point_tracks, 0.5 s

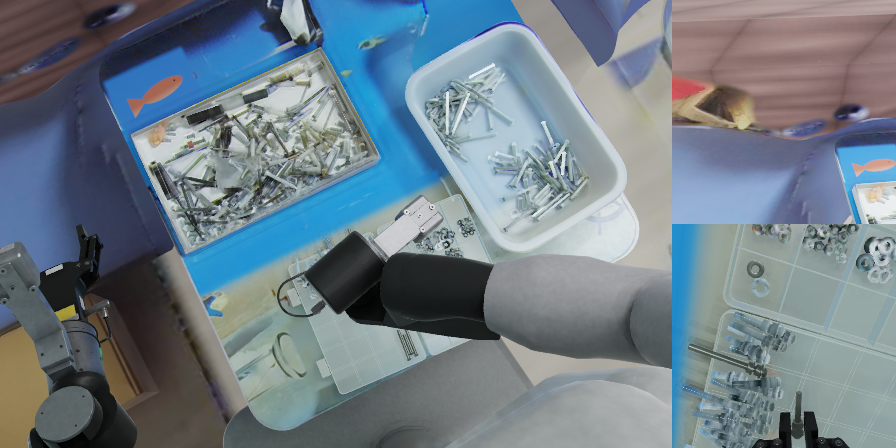R 16 97 1215, 0 19 98, 64 75 -14, 9. L -332 31 1045, -34 -64 69, 91 -40 8, 70. Camera 1228, 0 -18 -98
0: (349.2, 284.6, 1.097)
1: (341.0, 287.1, 1.217)
2: (354.5, 303.2, 1.213)
10: (65.6, 323.8, 0.962)
11: (88.0, 234.9, 1.049)
12: (15.6, 266.3, 1.042)

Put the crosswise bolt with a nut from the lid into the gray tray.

0: (350.6, 282.8, 1.077)
1: (343.8, 287.2, 1.196)
2: (354.7, 300.1, 1.193)
